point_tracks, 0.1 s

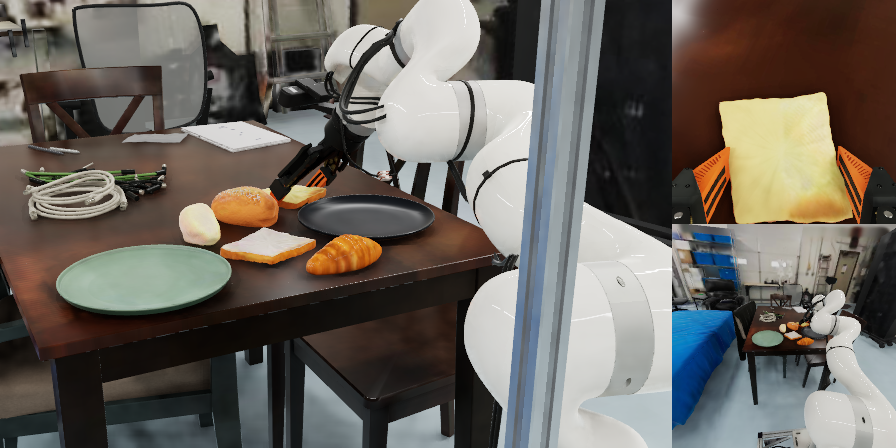R -88 -59 1707, -52 56 65, 65 -23 72, 99. Camera 508, 0 -95 -32
0: (322.8, 158.9, 1.629)
1: (271.7, 201.2, 1.664)
2: (312.6, 189.2, 1.750)

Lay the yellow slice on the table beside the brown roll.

0: (322.8, 158.8, 1.629)
1: (278.6, 199.1, 1.678)
2: (306.2, 190.9, 1.736)
